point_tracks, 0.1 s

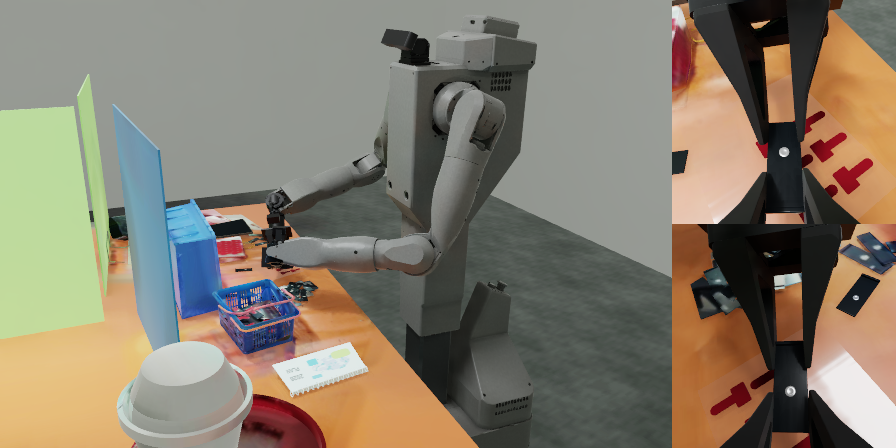R -198 103 2128, 10 83 -56, -99 12 0, 21. L -194 123 2091, -6 16 99, 100 4 6, 21. Camera 883, 0 -94 -34
0: (276.6, 225.0, 2.195)
1: (284.2, 253.2, 2.128)
2: (272.2, 254.7, 2.128)
10: (277.2, 256.7, 1.973)
11: (284.4, 260.8, 2.092)
12: (272.1, 260.3, 2.090)

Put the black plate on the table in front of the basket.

0: (276.6, 225.1, 2.195)
1: (286.6, 253.0, 2.128)
2: (269.6, 255.0, 2.128)
10: (277.2, 256.8, 1.973)
11: (283.8, 260.8, 2.092)
12: (272.8, 260.3, 2.090)
